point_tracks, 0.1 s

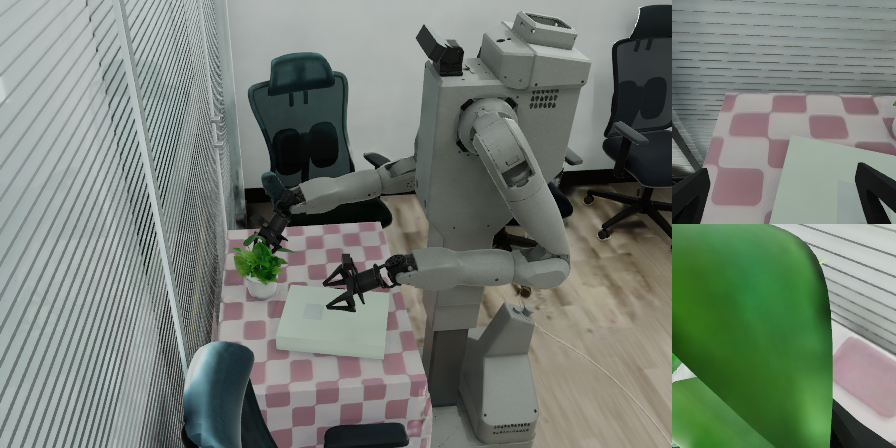R -257 102 2106, -49 85 -20, -71 -26 65, 40. L -21 199 1768, -93 35 14, -10 -58 81, 89. Camera 1384, 0 -83 -56
0: (277.7, 224.1, 2.131)
1: (265.3, 257.1, 2.087)
2: (253.8, 251.9, 2.126)
10: (368.5, 280.3, 1.751)
11: (327.0, 281.8, 1.812)
12: (330.5, 308.0, 1.724)

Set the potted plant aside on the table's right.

0: (272.0, 229.5, 2.115)
1: (258.9, 262.7, 2.071)
2: (247.7, 257.2, 2.110)
10: (368.3, 280.7, 1.748)
11: (326.7, 282.2, 1.809)
12: (330.3, 308.5, 1.721)
